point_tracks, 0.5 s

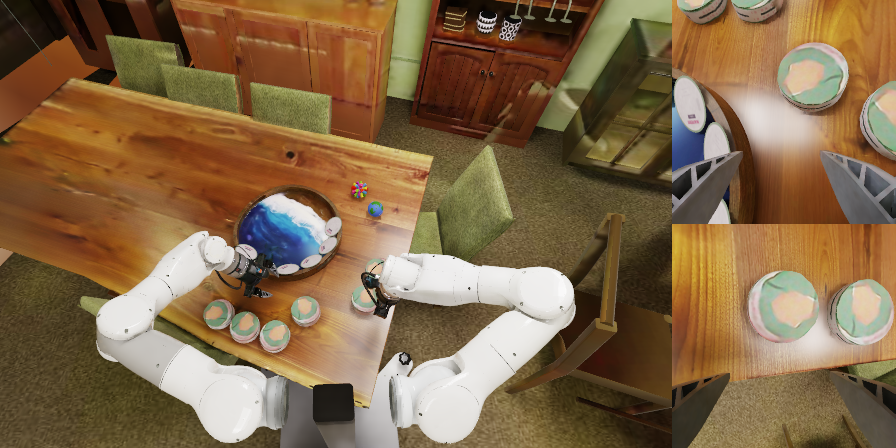R 154 244 1193, -4 39 92, 37 -85 37, 81. L -216 206 1254, 54 46 71, -26 89 -37, 63. Camera 1259, -2 -56 -83
0: (389.8, 291.3, 1.083)
1: (378.3, 314.3, 1.174)
2: (388.5, 285.2, 1.212)
10: (247.5, 271.7, 1.169)
11: (268.3, 296.4, 1.238)
12: (276.3, 273.3, 1.269)

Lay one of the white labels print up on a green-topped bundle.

10: (226.1, 276.1, 1.196)
11: (254.0, 278.4, 1.294)
12: (256.7, 266.7, 1.286)
